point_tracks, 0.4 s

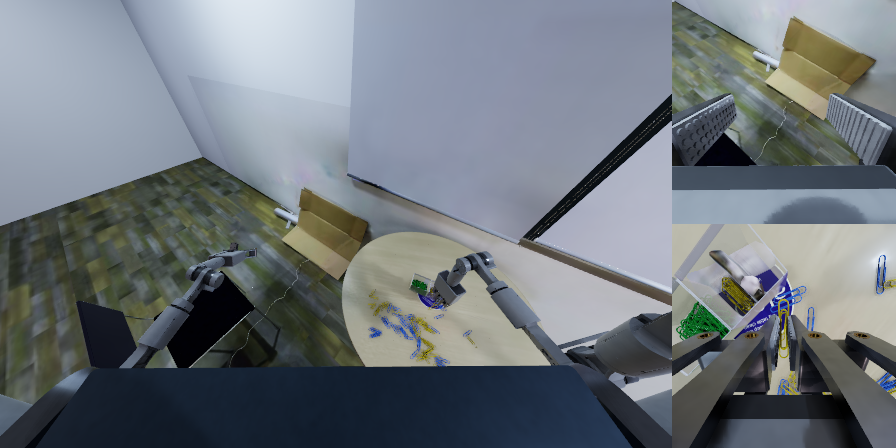R 458 344 834, 17 66 73, 32 66 -67, 8. L -427 126 901, 3 -8 100, 100 -2 -3, 81. Base. Camera 904, -1 -71 -70
0: (446.3, 290.6, 0.747)
1: (437.0, 298.6, 0.844)
2: (441.4, 304.5, 0.825)
10: (232.4, 256.4, 0.781)
11: (257.2, 250.1, 0.899)
12: (236.6, 250.4, 0.903)
base: (0.000, 0.000, 0.000)

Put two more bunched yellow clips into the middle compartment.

0: (448.4, 286.0, 0.728)
1: (439.4, 292.6, 0.829)
2: (444.1, 298.0, 0.813)
10: (232.4, 256.4, 0.781)
11: (257.2, 250.1, 0.899)
12: (236.6, 250.4, 0.902)
